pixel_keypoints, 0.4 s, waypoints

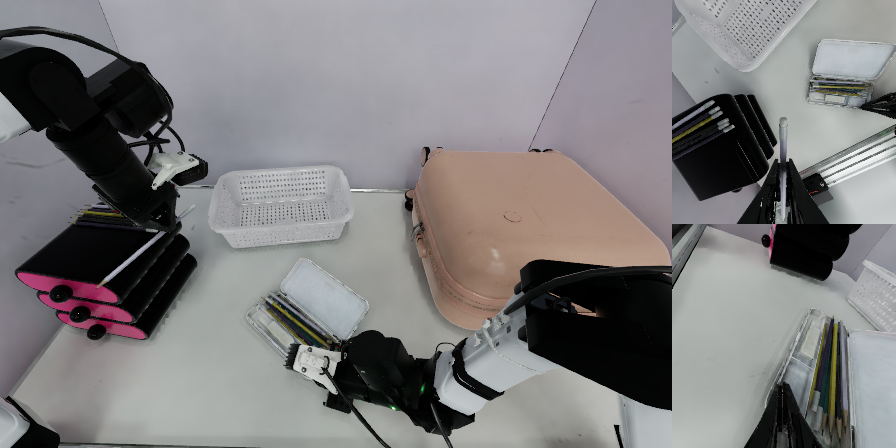R -50 261 574, -80 10 59, 26 -83 49, 0. L -265 -1 492, 6 55 83, 81 46 -36, 5. Camera 601, 2 -75 -66

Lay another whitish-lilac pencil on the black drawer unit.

R528733500 L220416547279490553280475551
